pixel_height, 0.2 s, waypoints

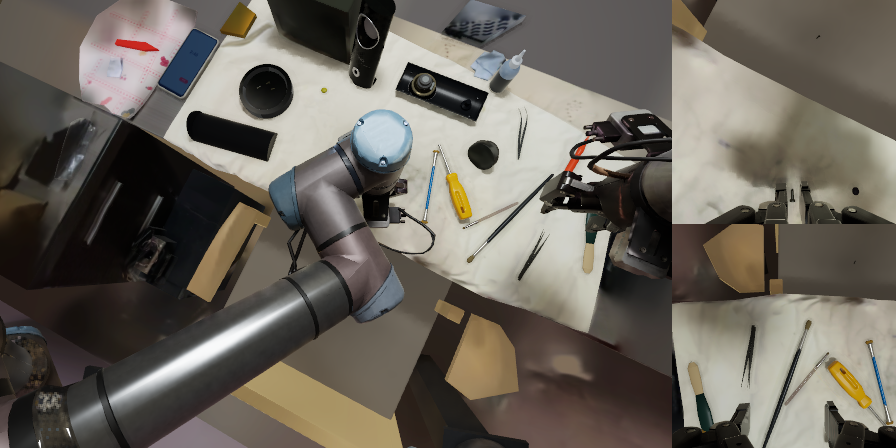R 313 506 74, 0 100 0, -90 0 43, 64. L 27 693 146, 0 100 -1, -100 0 1, 13. Camera 1000, -7 99 12, 100 7 0

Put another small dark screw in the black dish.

R570214495500500500500 L372196302500500500498
